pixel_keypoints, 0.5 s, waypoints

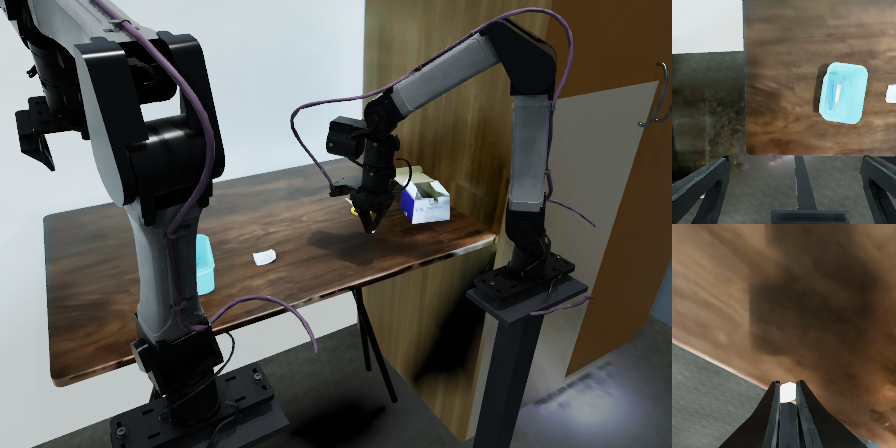R 72 4 973, -6 85 52, 47 -43 77, 10. L -356 -96 679, -21 60 77, 88 -23 42, 89. Camera 549, 0 -88 -48

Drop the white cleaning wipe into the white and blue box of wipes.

R590344631578422622577416617 L236298500296391501209410499
